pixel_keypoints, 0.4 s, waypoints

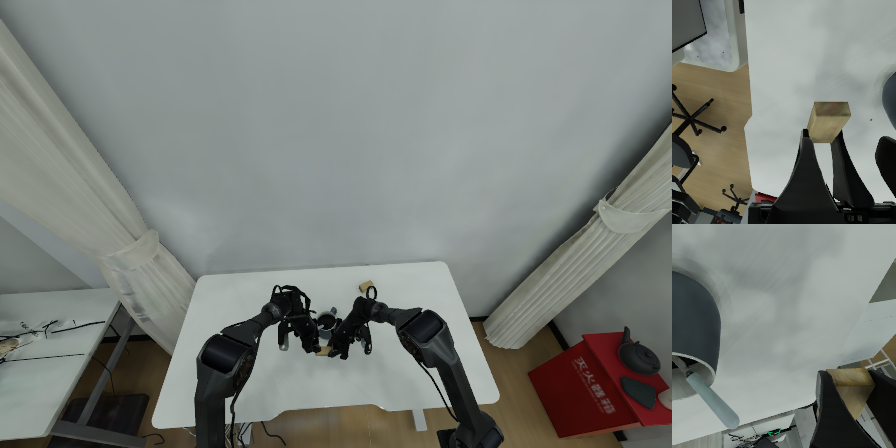R -15 434 943, -47 78 41, 12 52 -84, 28. L -67 395 914, 35 77 54, -13 -53 84, 49. Camera 1117, -1 -69 -73

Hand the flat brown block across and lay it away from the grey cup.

R513655500495681493496694507 L469656523483675516484698526
